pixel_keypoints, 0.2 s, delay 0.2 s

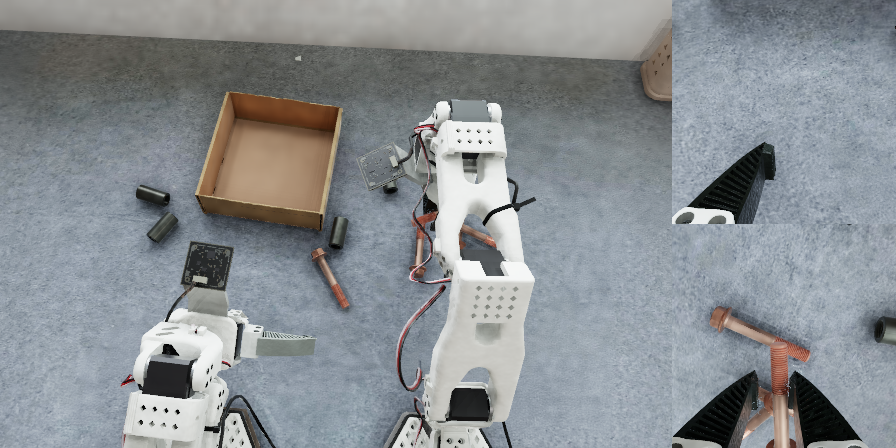R 107 -21 570, -2 50 87, -24 -84 48, 9. L -107 95 532, 4 -11 99, 99 14 -3, 114. Camera 562, 2 -41 -91

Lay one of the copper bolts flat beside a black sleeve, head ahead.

R681365497651469511637453497
